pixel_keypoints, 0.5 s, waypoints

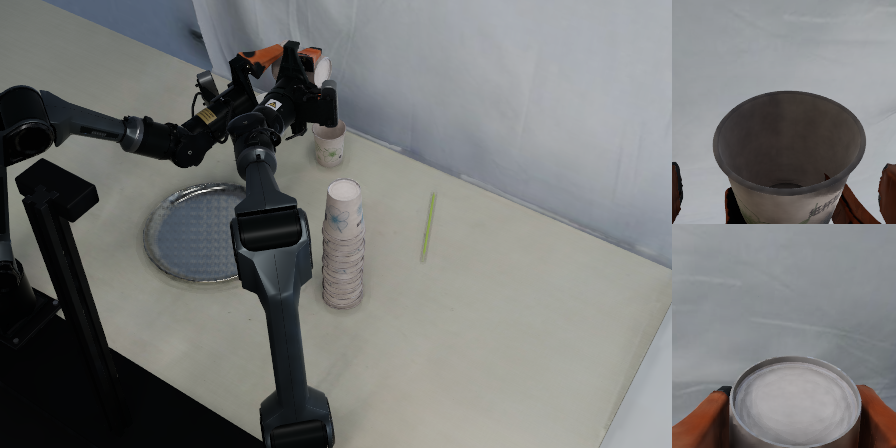R -35 -258 1457, 41 -59 70, 5 78 63, 56. L -92 -252 1470, 76 -59 28, -18 -60 -78, 95. Camera 1215, 0 -69 -72

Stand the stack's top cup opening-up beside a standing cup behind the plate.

R447323500478242501481298499 L403319505454234514465288495
